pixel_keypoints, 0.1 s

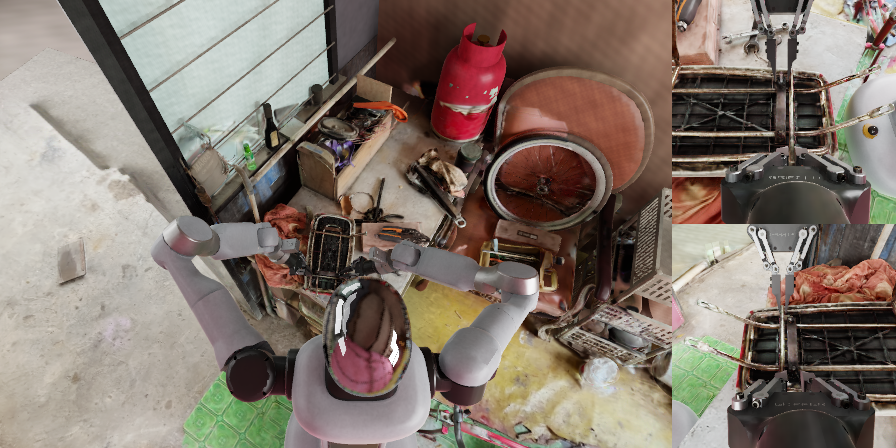R 20 188 1503, -71 27 65, 11 -87 48, 16. L -93 185 1497, 48 47 74, -11 87 -48, 8. Camera 1441, -1 -53 -84

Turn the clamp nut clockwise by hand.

R529566502505580503505571500 L457555500475578502476571498
